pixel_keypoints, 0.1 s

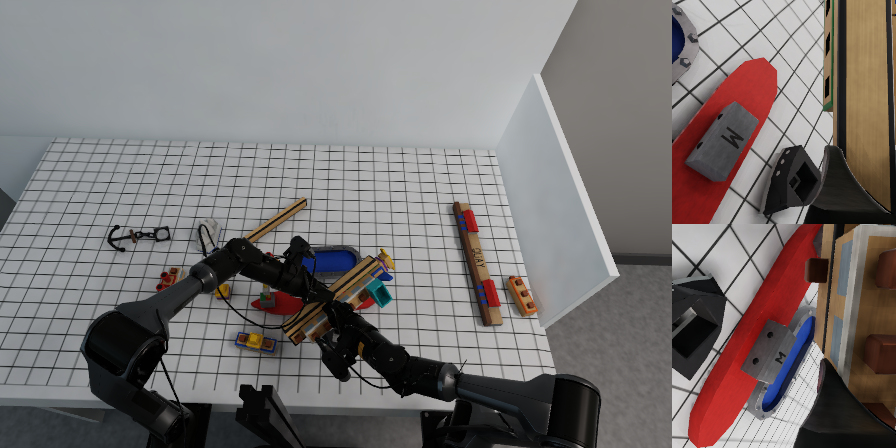R -5 197 871, -51 -19 84, -47 -76 -45, 31. L -21 153 891, 80 38 47, 40 24 -88, 31. Camera 988, 2 -54 -84

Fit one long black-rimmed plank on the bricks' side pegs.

R528664477498633473490616477 L446591507494629508487619496
